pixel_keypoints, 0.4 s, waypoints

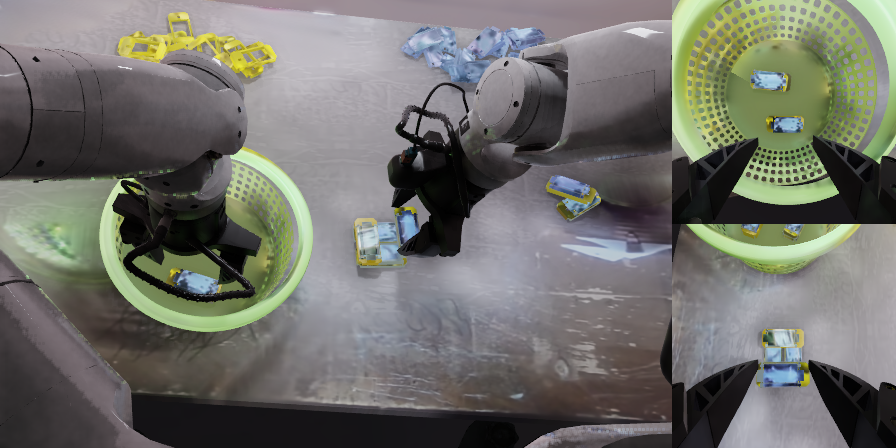R 85 2 931, -44 44 79, -8 -89 45, 60. L -159 45 856, -13 48 86, 96 30 -2, 76. Camera 853, 13 -48 -87

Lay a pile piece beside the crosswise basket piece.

R616436511564544514558474506 L353492532395588528318552528
